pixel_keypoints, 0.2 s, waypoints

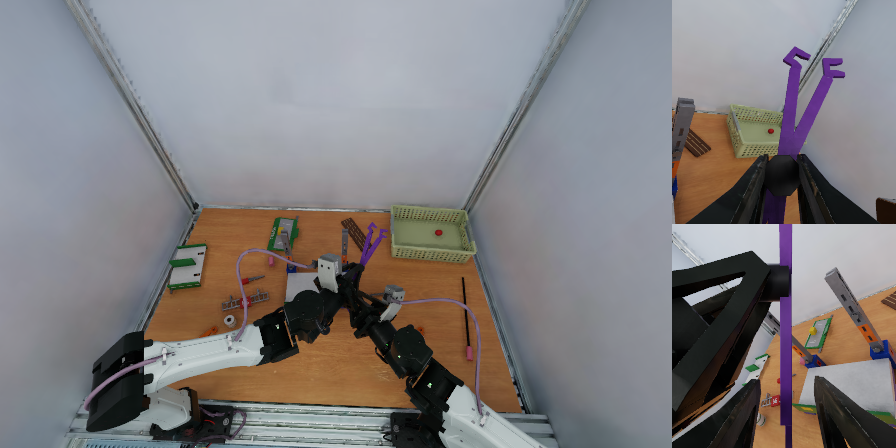R 47 176 676, -53 -61 59, 66 14 74, 37. L 47 106 662, 60 -60 54, 72 11 -68, 21. Camera 895, 0 -63 -77

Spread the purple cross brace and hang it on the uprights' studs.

R550671499511609495527607503 L489623500523568511516565490
